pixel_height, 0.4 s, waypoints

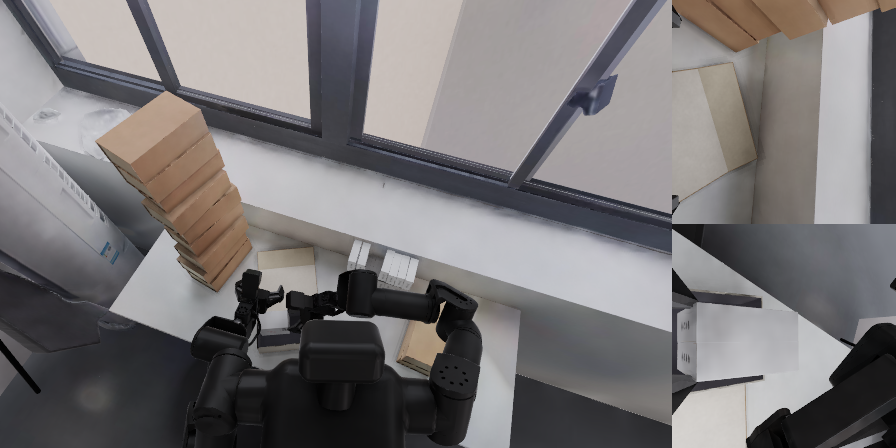R -110 1171 354, -67 74 -6, -8 0 100, 50. L -198 1104 454, 13 58 81, 98 4 -18, 107. Camera 1325, 2 85 52, 100 -3 0

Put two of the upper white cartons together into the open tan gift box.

R291320152501495499490
